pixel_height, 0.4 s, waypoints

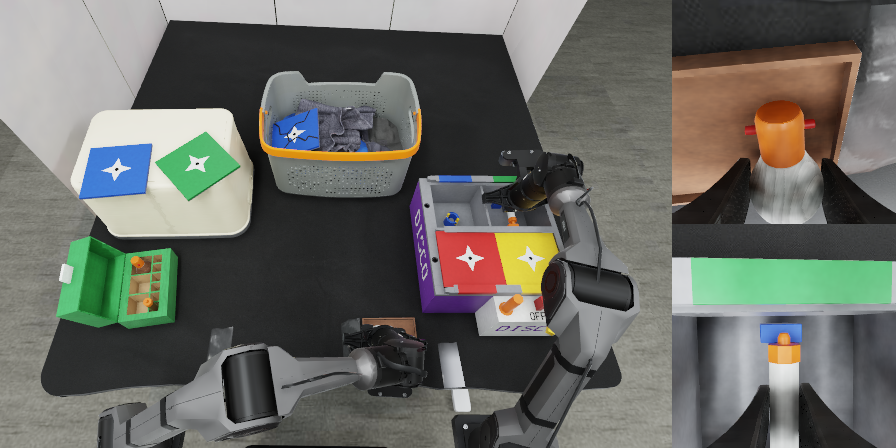R 416 746 481, 9 96 28, 100 -9 0, 15. L 108 832 206, -5 91 42, -100 -8 6, 37. Camera 857, 2 87 50, 100 -2 0

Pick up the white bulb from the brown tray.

R509207109513499500485 L379333045500500500492
